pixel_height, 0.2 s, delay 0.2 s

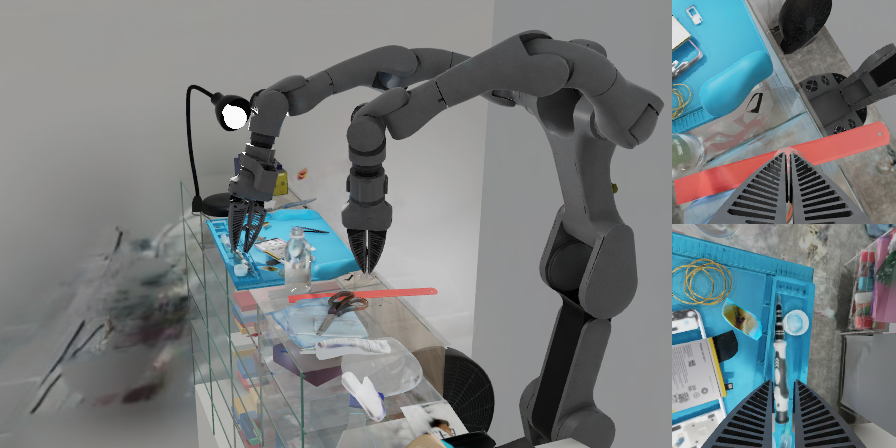R -223 733 1818, -22 96 -20, -89 -28 -37, 21. L 67 707 1636, 2 97 23, 99 1 -13, 3. Camera 768, 0 35 94, 100 0 0

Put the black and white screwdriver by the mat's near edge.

R240250024500500500501 L360255066502482500498
